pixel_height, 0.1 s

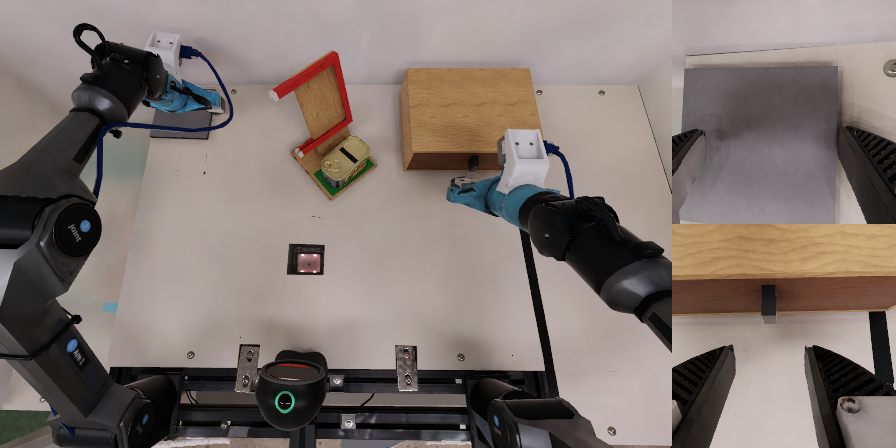R 258 522 227, 1 82 57, 100 -1 -1, 48. L -322 560 427, -16 88 44, 98 17 0, 93. Camera 585, -1 96 28, 100 1 0

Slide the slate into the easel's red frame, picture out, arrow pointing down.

R478184063500500500501 L174108024498499500501
